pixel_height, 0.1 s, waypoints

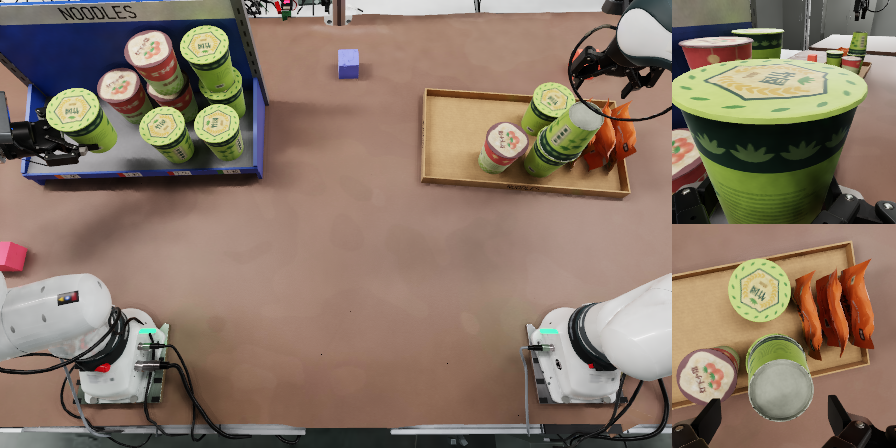R 542 735 563, 8 100 -1, 96 -8 -27, 90. L -562 814 529, 88 32 36, 37 1 -93, 81. Camera 1034, -1 94 35, 100 1 0

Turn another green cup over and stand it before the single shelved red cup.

R597106279501497506500 L117140135500502497460
